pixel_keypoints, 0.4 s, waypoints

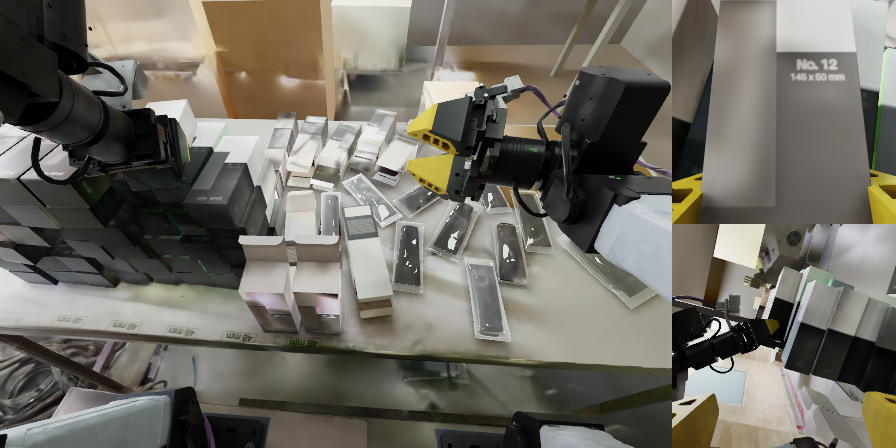R 102 -94 389, -93 -21 30, 21 38 90, 73. L -255 -92 427, -7 6 100, 99 -15 8, 58. Camera 550, -4 -63 -78

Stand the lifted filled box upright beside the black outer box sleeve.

R686411500582355506579418495 L255324434350375451295386456
